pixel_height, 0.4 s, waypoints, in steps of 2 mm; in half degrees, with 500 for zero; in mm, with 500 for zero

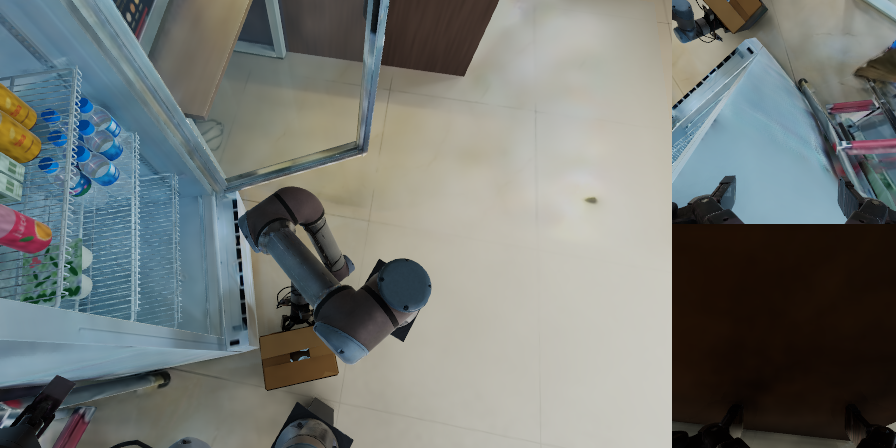R -154 1566 89, -7 67 -74, -93 -31 -19, 88. L -417 562 -82, -42 88 23, -50 -1 -87, 88. Camera 1630, 0 94 35, 100 0 0

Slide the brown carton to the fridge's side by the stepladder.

R300339033501501499500
